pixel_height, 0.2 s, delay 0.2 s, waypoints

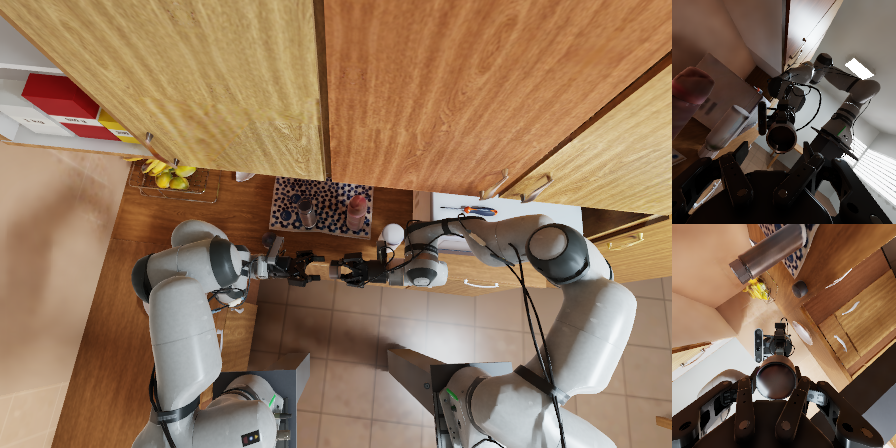R -4 1184 166, -98 18 6, 11 79 -61, 59. L -42 1195 173, 99 -15 -4, -13 -61 -78, 89. Camera 1457, 0 96 26, 100 0 0

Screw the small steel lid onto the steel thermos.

R353281289539484473460 L303252235518494516500
